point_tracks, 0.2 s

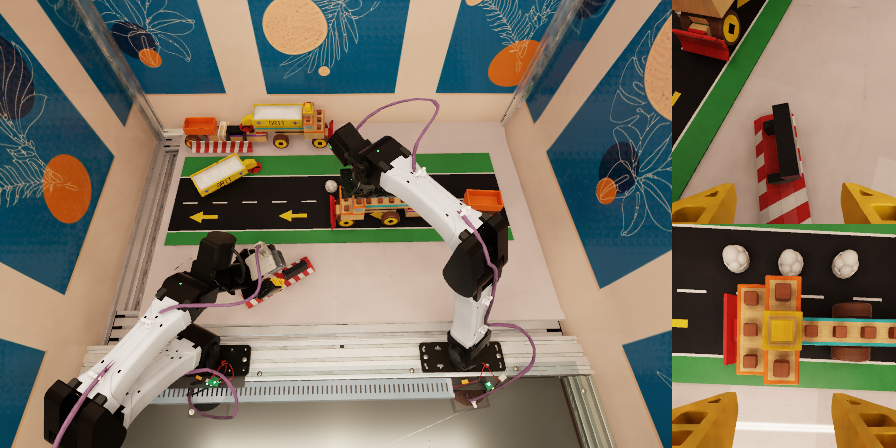R 62 -87 909, 0 8 100, 100 -7 1, 46. L -145 111 883, 66 -3 75, 41 85 -33, 50. Camera 943, 0 -50 -87
0: (365.3, 178.6, 0.789)
1: (347.9, 189.6, 0.908)
2: (374.8, 187.7, 0.909)
10: (231.4, 277.3, 0.793)
11: (280.5, 283.8, 0.872)
12: (270.1, 257.8, 0.895)

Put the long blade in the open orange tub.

0: (368.4, 175.4, 0.767)
1: (348.9, 183.5, 0.886)
2: (376.8, 182.6, 0.888)
10: (228.5, 279.8, 0.796)
11: (276.6, 286.9, 0.877)
12: (264.1, 263.8, 0.905)
